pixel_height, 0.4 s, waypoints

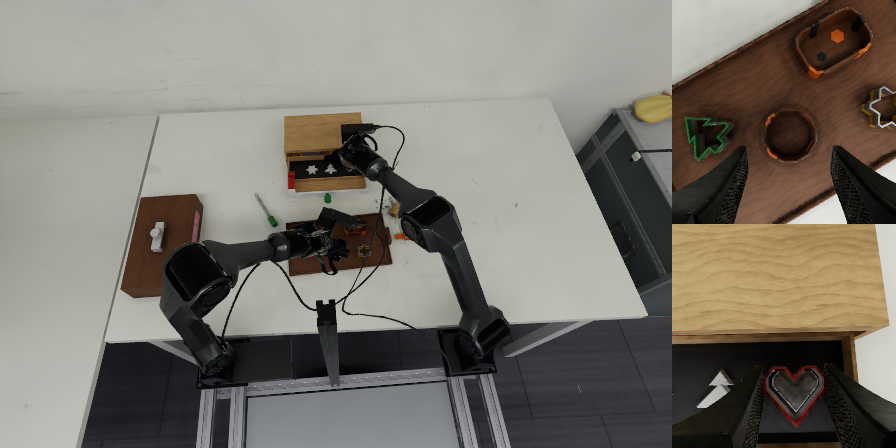R 26 872 705, -3 84 54, 100 0 6, 39. L -34 896 438, 16 91 38, 92 1 -40, 57. Camera 954, -1 87 49, 100 1 0

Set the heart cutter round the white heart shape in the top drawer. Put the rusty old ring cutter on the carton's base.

R349162074500500501489 L328245058499499500499
